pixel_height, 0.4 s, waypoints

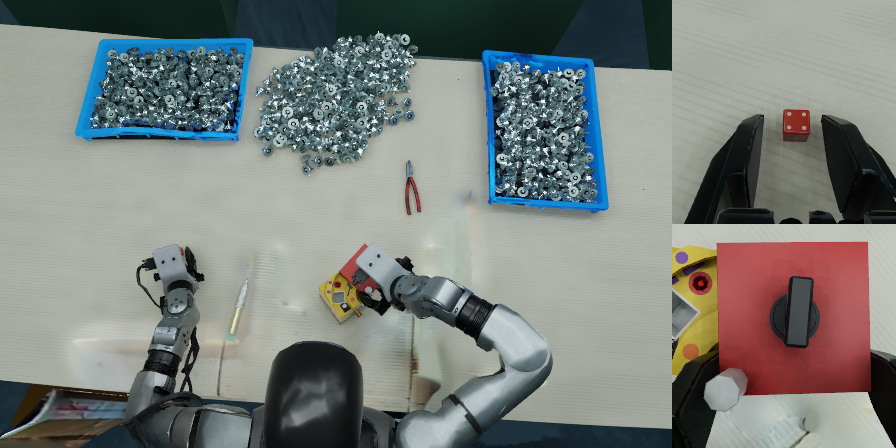R 84 1047 234, -36 86 35, 69 -1 72, 72. L -313 1144 310, -23 53 82, 96 0 27, 34. Camera 1158, 1 95 31, 100 -1 0

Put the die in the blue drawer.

R376280111500500500459 L179253013500500500466
